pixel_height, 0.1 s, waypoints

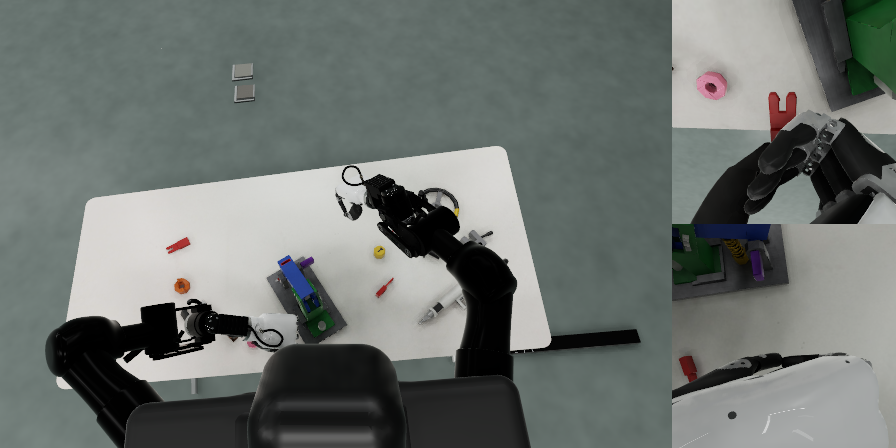R 4 1048 506, -38 90 -22, -41 5 91, 0, tips -36 136 215, -32 151 202, -40 120 159, -60 125 150, -80 130 142. L -151 1158 189, 4 95 -31, 99 0 12, 21, tips 36 125 222, 32 164 207, 41 123 159, 61 128 151, 82 135 145. Camera 1224, -1 91 41, 100 2 0

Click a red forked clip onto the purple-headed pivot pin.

R344214175500500500500t500500500i500500500m500500500l500500500 L293354082490491487479t500500500
